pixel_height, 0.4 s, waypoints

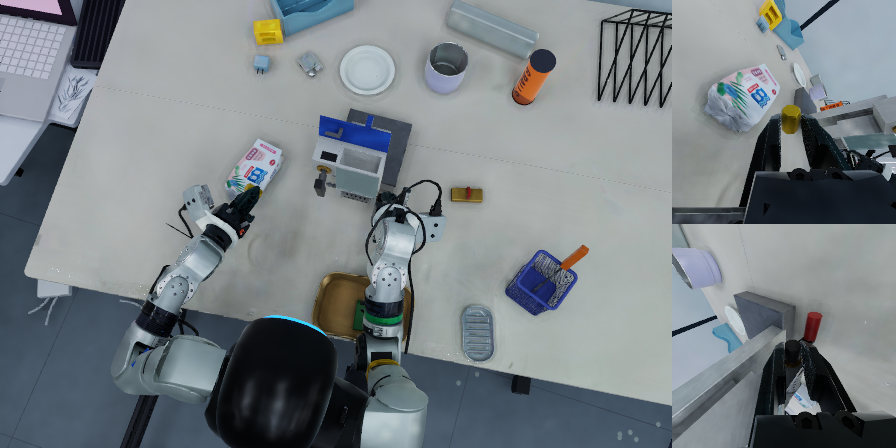R 86 1055 357, -1 76 65, -22 63 -75, 16. L -154 1042 368, 43 35 83, 61 -79 1, 19. Camera 1130, 0 96 28, 100 0 0

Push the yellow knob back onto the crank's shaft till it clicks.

R387200075500500500494 L291183084471485457488
